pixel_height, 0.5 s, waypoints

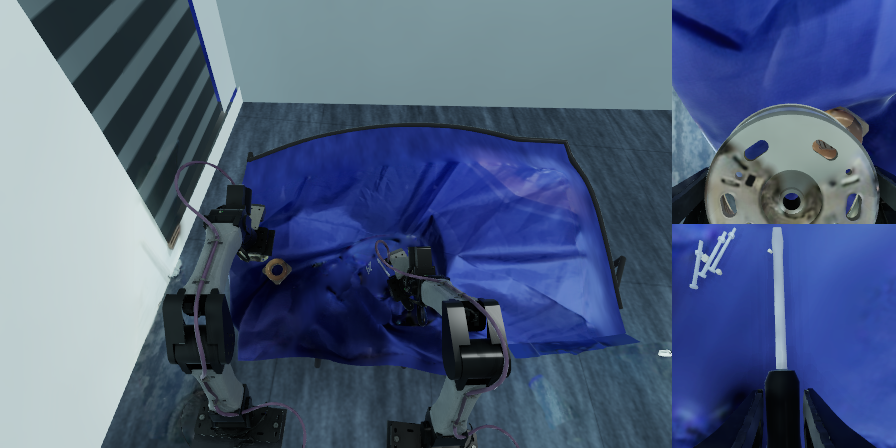R 200 984 466, -20 87 45, 91 0 41, 20. L -205 849 511, 3 94 35, 99 0 -10, 77. Camera 1011, 2 82 57, 100 -2 0

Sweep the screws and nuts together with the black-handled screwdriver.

R389286031499491500480 L254245162500500500460
